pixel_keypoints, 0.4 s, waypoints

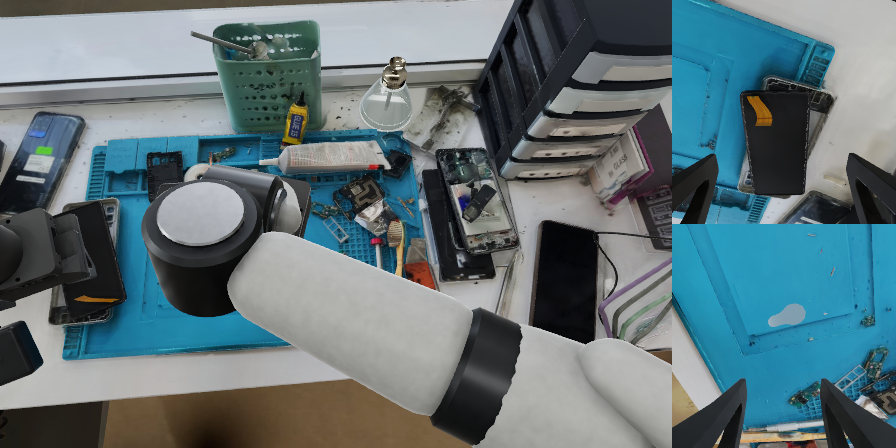R -68 33 502, -3 37 93, 19 -91 37, 47. L -301 62 468, -3 36 93, -92 35 -16, 81. Camera 568, 2 -38 -92

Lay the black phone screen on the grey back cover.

R428482496434594492449506498 L135540496162623494265566497
